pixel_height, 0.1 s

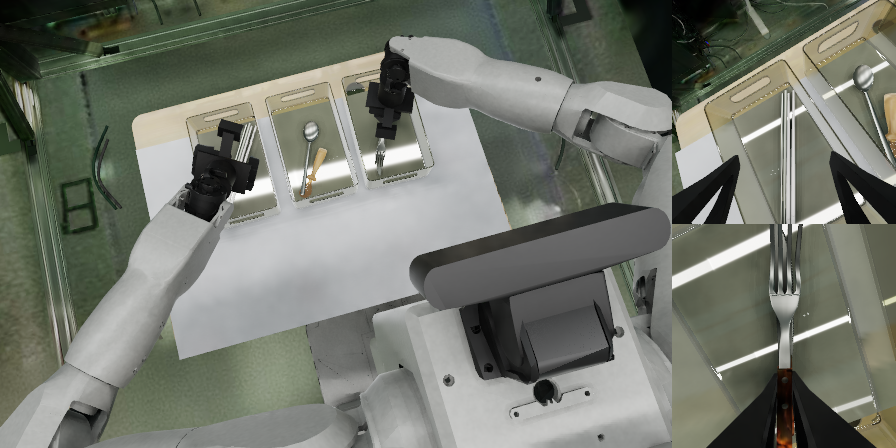R 112 1089 462, -3 98 -20, -99 0 16, 13. L -223 978 336, 2 76 65, 96 17 -23, 79. Camera 1124, 0 98 19, 100 0 0

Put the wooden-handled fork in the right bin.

R385120036500500501512 L231156146500500500501
